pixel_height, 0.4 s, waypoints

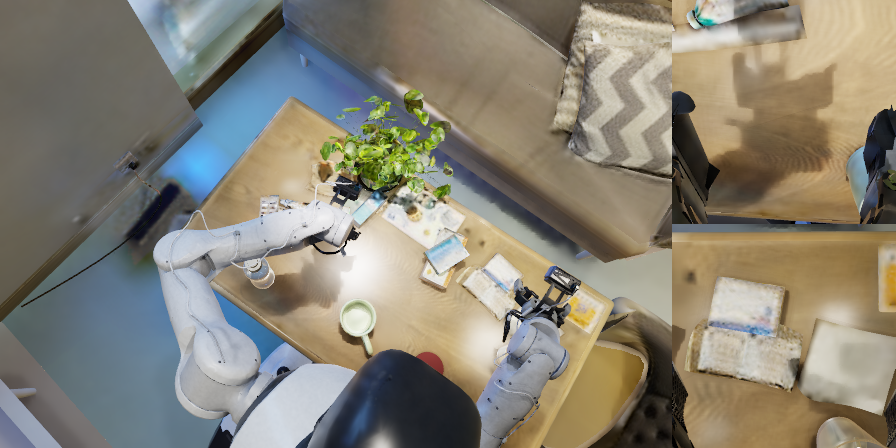R 504 1166 135, 39 72 58, 83 0 -56, 120. L 6 1212 318, 12 97 22, 90 -1 -44, 93. Camera 1377, 0 97 26, 100 0 0

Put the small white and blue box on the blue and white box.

R520274140477515518500 L284212137492464503501
